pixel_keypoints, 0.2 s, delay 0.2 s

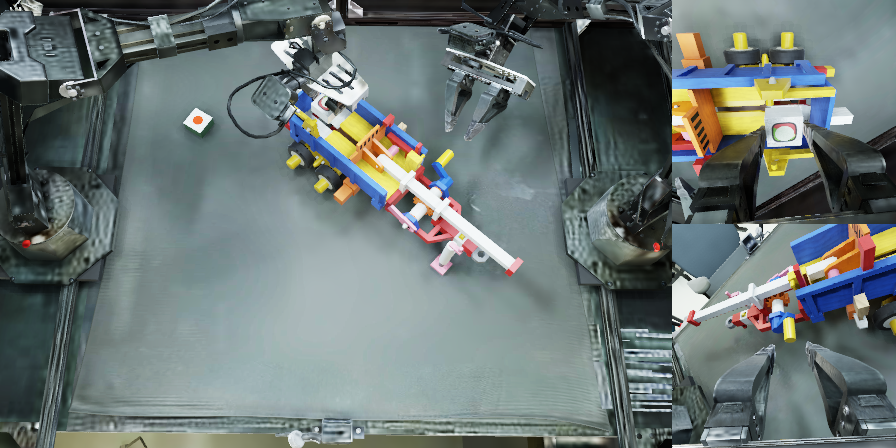R 194 -149 990, -44 88 15, -67 -44 59, 29. L -14 -189 981, 1 36 93, -75 -62 24, 36. Camera 993, 0 -35 -93

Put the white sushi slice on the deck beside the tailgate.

R659254500636368499610350501 L491261522487324515495334524
